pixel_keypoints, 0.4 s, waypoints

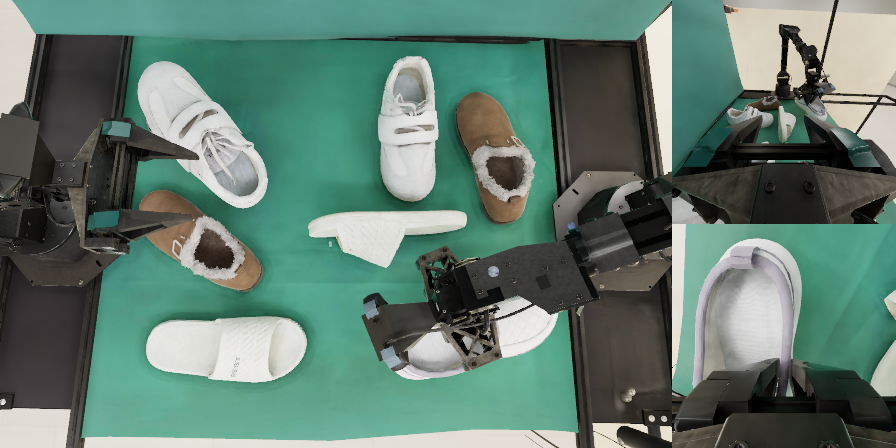R 164 131 639, 11 33 94, -36 -87 34, 6. L -176 -45 513, 100 3 5, -1 97 -25, 69. Camera 767, 0 -21 -98

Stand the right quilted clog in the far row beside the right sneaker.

R621506394602564413601542411 L244437500
